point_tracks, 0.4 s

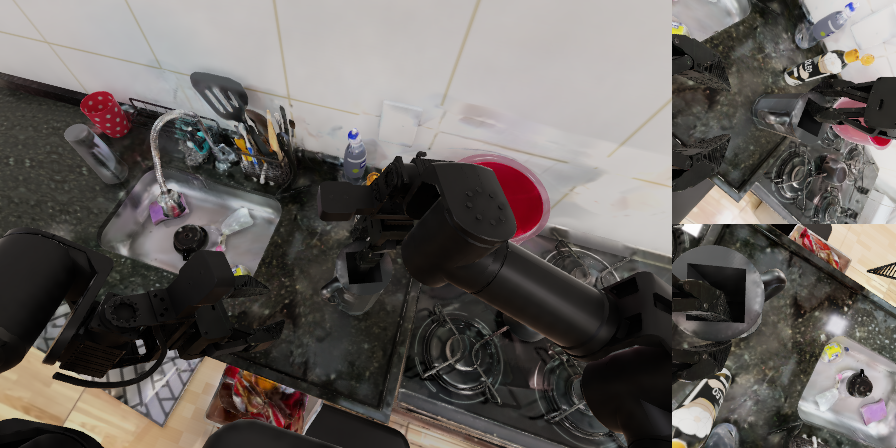R 43 50 659, -29 42 86, -10 -91 41, 22. L -102 137 566, 56 7 83, 50 77 -40, 54. Camera 815, 0 -46 -89
0: (383.6, 224.0, 0.555)
1: (359.6, 260.5, 0.650)
2: (356.8, 240.1, 0.667)
10: (211.5, 318.3, 0.467)
11: (283.7, 326.9, 0.552)
12: (264.5, 288.0, 0.581)

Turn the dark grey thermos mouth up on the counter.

0: (387.6, 221.6, 0.554)
1: (365.6, 255.7, 0.653)
2: (364.5, 246.0, 0.662)
10: (211.6, 318.2, 0.467)
11: (283.8, 326.9, 0.551)
12: (264.5, 287.7, 0.581)
